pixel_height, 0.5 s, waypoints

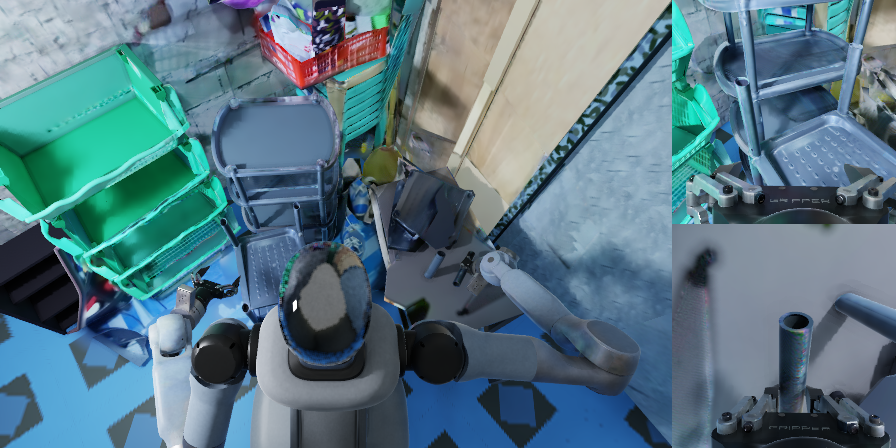R 464 1296 510, 1 93 37, -77 -23 60, 26. L -345 1149 443, 21 58 79, 96 4 -29, 103. Camera 1370, 0 88 47, 100 0 0

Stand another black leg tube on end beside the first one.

R462271097482537546487
